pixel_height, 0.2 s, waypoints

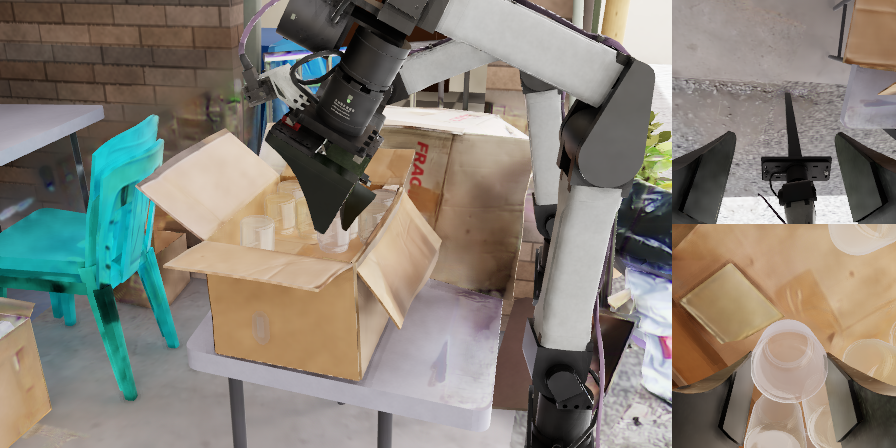R -8 487 1180, -47 80 -37, -65 -3 76, 57. L -9 294 753, -46 88 14, 26 -2 97, 87. Camera 693, 0 39 92, 100 1 0

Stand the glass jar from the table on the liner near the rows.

R333215209500500501488 L330203399
